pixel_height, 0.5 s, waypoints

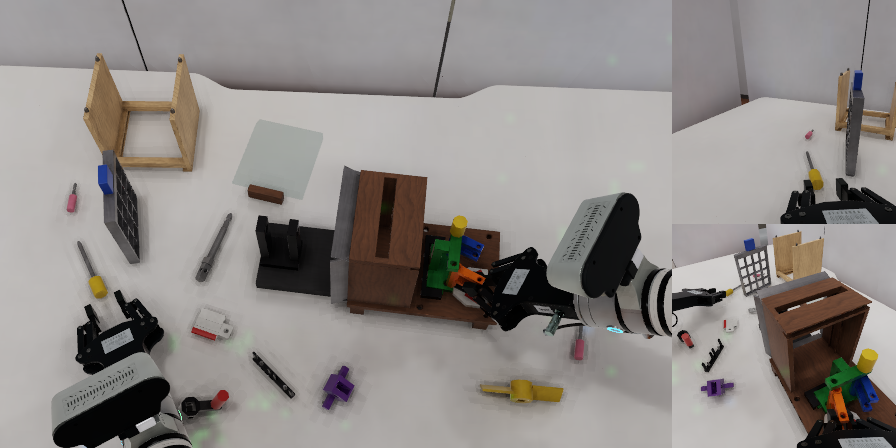R 152 713 293, -60 71 37, 52 0 85, 9. L -254 747 276, -46 34 82, 87 0 49, 29. Camera 776, 0 89 46, 100 0 0

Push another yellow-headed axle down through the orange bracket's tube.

R473284063500499500491 L098289018500500500501
